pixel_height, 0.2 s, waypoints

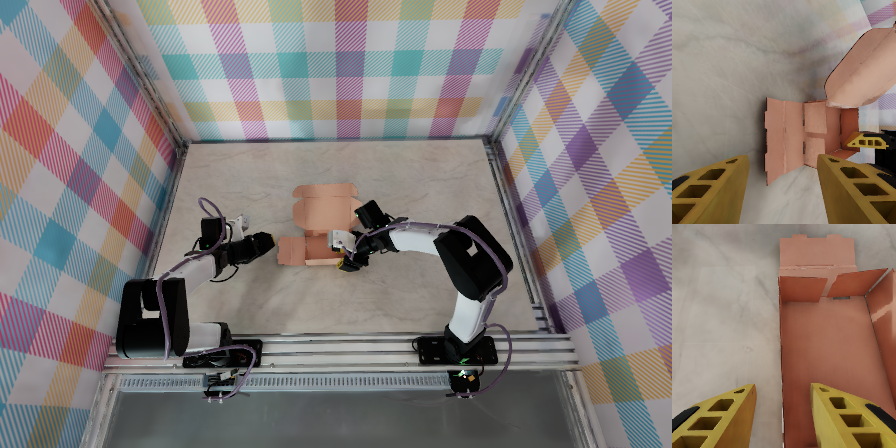R 0 923 420, -67 74 -3, -3 1 100, 37. L -213 896 449, 60 64 49, 71 -70 5, 49. Camera 963, -1 86 50, 100 1 0

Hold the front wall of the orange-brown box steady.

R340258040500500500499 L267246067500500500501
